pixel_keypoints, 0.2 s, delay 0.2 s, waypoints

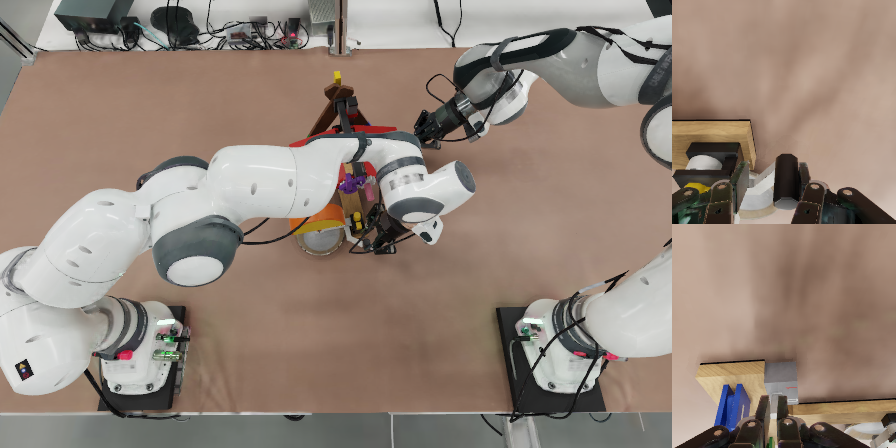R 222 -238 989, -63 37 68, 17 92 -35, 7. L 85 45 915, -47 38 80, 21 92 -32, 42. Camera 934, -1 -35 -94

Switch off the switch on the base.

R608346500573373502575389499 L564499469538543468533507474
